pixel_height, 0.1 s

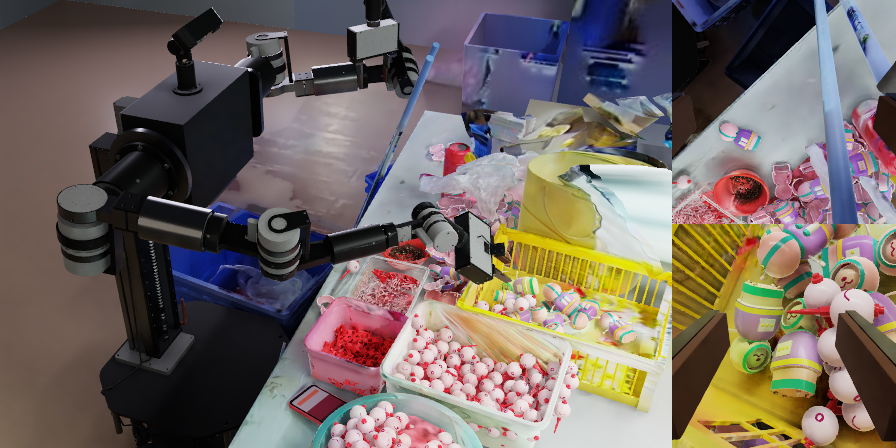R 395 1110 1434, 71 67 22, -7 37 -93, 44. L 106 911 2055, 2 100 1, 88 -2 47, 74. Camera 1271, 0 56 83, 100 0 0

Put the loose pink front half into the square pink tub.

R488257186510502508499
